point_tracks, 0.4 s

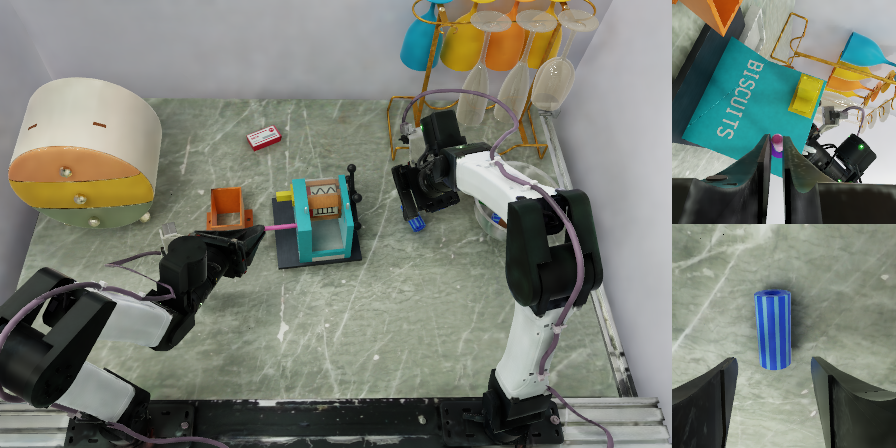R 166 -31 1080, -21 13 97, 92 -29 24, 52. L -147 14 980, 32 -60 74, -2 -78 -63, 7. Camera 960, 3 -52 -85
0: (443.7, 197.7, 0.964)
1: (403.2, 213.8, 1.071)
2: (435.2, 203.5, 1.089)
10: (223.6, 276.0, 0.892)
11: (254.0, 225.9, 0.972)
12: (255.7, 237.4, 0.989)

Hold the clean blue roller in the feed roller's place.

0: (440.7, 194.6, 0.962)
1: (400.5, 207.0, 1.071)
2: (433.2, 197.0, 1.087)
10: (223.7, 276.0, 0.892)
11: (254.2, 227.5, 0.974)
12: (255.5, 236.0, 0.987)
